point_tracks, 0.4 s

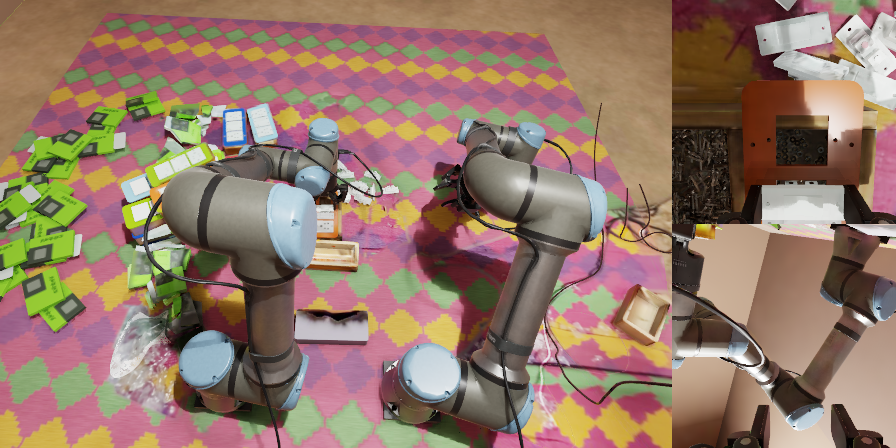R 280 -75 1032, -87 26 -42, 37 90 -21, 44. L -35 -55 1216, 0 56 83, 100 0 1, 56. Camera 1062, 2 -55 -84
0: (475.1, 185.4, 1.082)
1: (437.1, 184.7, 1.039)
2: (447.5, 206.3, 1.026)
10: (323.9, 181.3, 1.116)
11: (337.0, 206.3, 1.216)
12: (312.4, 206.4, 1.215)

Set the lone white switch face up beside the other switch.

0: (475.2, 185.4, 1.082)
1: (437.1, 184.7, 1.039)
2: (447.5, 206.2, 1.026)
10: (324.0, 182.2, 1.120)
11: (330.4, 207.0, 1.220)
12: (319.0, 207.0, 1.220)
